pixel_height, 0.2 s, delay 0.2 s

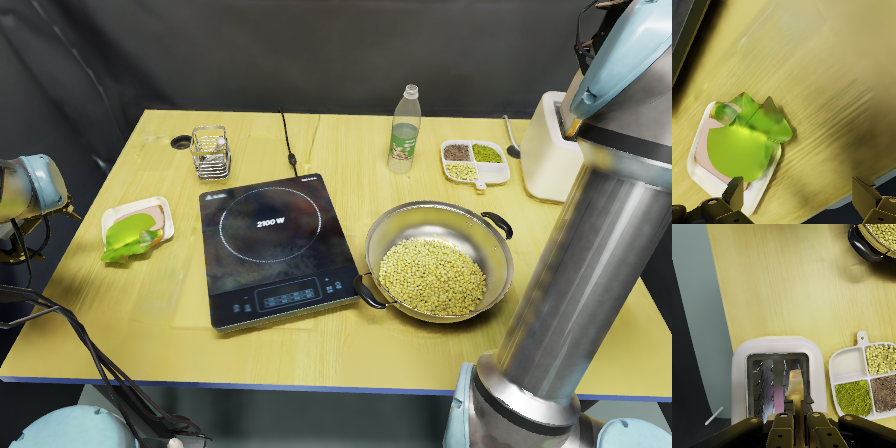R 521 454 778, 0 100 0, -98 0 19, 8. L -507 623 518, 24 93 29, -59 38 -71, 87. Camera 723, 1 74 67, 100 -1 0

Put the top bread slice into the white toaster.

R585104234500500500492 L060238101500500500500
